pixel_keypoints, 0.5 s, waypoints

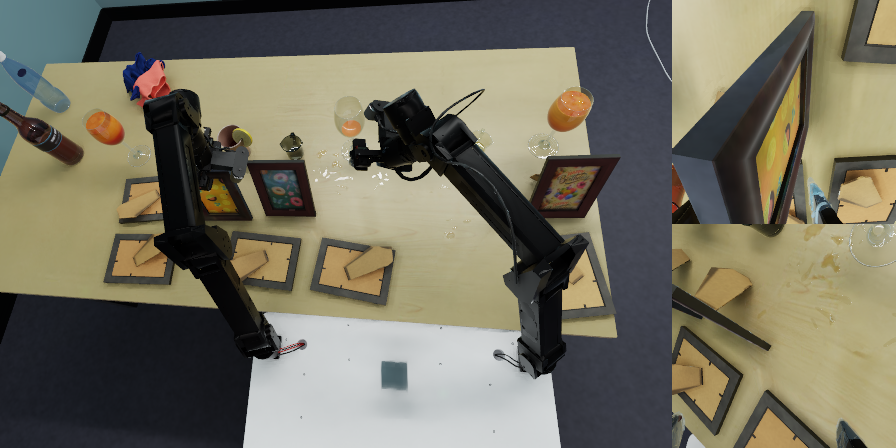R 65 -130 809, -51 5 86, 86 -5 51, 68. L -305 -113 910, -6 36 93, -9 93 -36, 52. Camera 943, -13 -33 -93

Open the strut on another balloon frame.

R567390500512408498547410502 L346373430355426450358381436
